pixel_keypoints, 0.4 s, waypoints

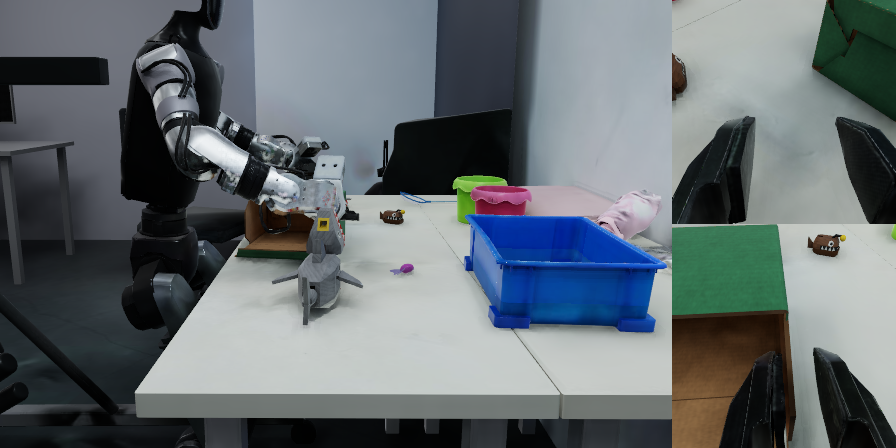R 2 -17 1082, 18 13 98, 98 4 -19, 20. L -32 -77 1342, 54 53 -66, -81 9 -58, 48. Camera 272, 0 -98 -20

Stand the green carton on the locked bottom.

R486462494488481495512482494 L459412500471451499498449502
